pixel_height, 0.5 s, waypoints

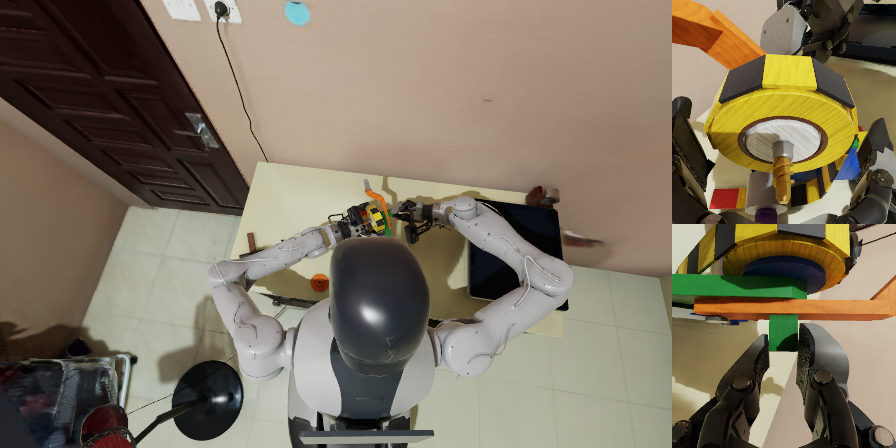R 203 1057 431, -88 44 19, -28 -79 54, 21. L 141 1063 407, 92 3 39, 38 11 -92, 113. Camera 1227, -1 94 34, 100 1 0

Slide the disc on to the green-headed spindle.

R393212170500500500479 L366223161500500500501
